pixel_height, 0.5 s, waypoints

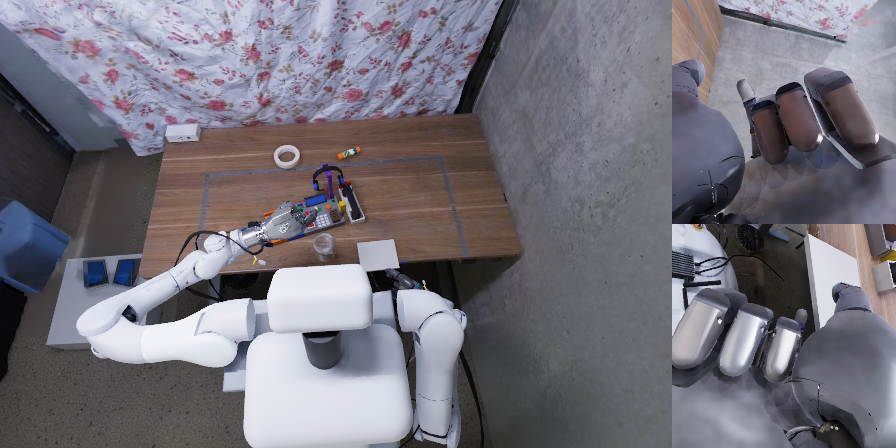R 175 1279 471, -81 19 56, -20 -98 4, 36, tips -47 -133 237, -47 -180 241, -20 -140 138, -1 -142 133, 16 -149 128. L -105 1000 576, 30 38 87, 69 -72 8, 33, tips -86 140 213, -85 186 218, -43 152 124, -25 150 119, -8 162 112. Camera 1305, -1 88 47, 100 1 0

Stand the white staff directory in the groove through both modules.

R387270010492522512499r500500500 L307212306500500500502t500501500i500500500l500500500
